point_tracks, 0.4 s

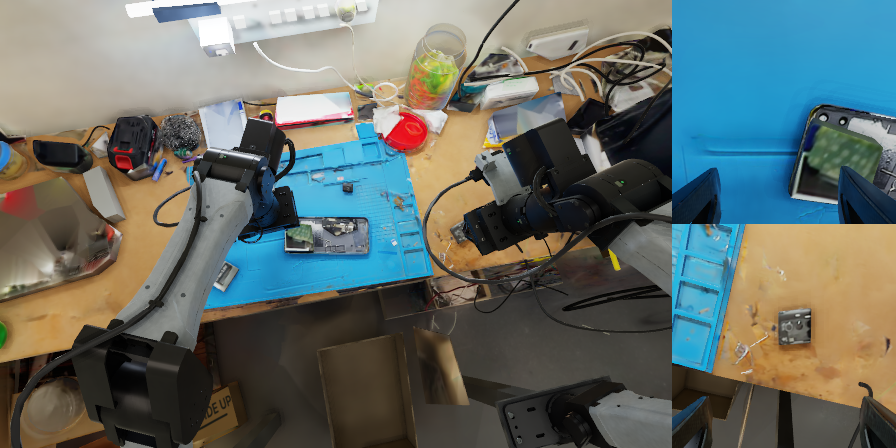R 250 -2 608, -10 10 99, 91 -40 13, 76. L -118 -1 687, 2 24 97, 97 -22 3, 59. Camera 712, 0 -32 -95
0: (534.7, 213.4, 0.489)
1: (463.2, 234.3, 0.602)
2: (512.9, 211.0, 0.615)
10: (257.8, 204.3, 0.571)
11: (293.2, 218.6, 0.689)
12: (251.6, 228.0, 0.686)

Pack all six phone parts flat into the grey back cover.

0: (534.7, 213.2, 0.489)
1: (463.3, 234.3, 0.602)
2: (512.9, 211.0, 0.615)
10: (206.5, 211.5, 0.577)
11: (239.9, 223.1, 0.696)
12: (217.0, 237.8, 0.689)
